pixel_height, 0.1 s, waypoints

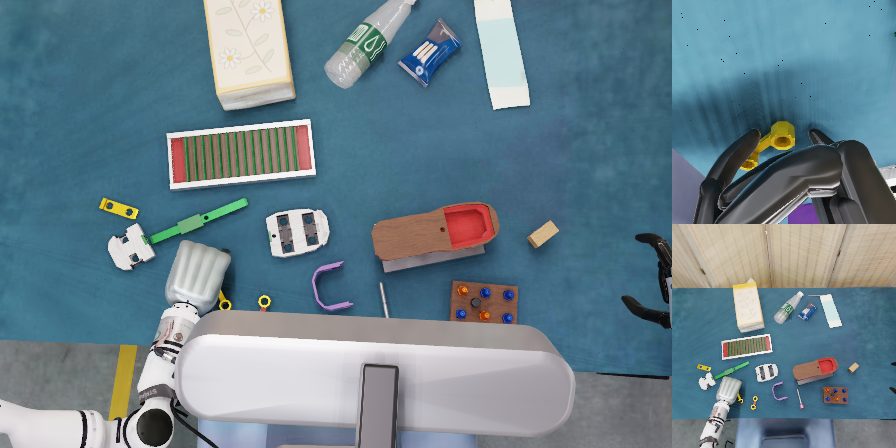R 413 910 109, -63 66 41, 6 -48 88, 82, tips -29 85 131, -40 150 140, -43 79 92, -54 79 74, -68 84 61. L -206 1105 115, 32 94 -9, 28 0 96, 40, tips 32 91 122, 54 127 137, 49 78 87, 63 78 74, 72 83 55. Camera 1117, 0 98 19, 100 0 0

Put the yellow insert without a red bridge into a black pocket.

R636271208499500500506t500500500i500500500 L213282009500499499460t496507493i499489497r500500500
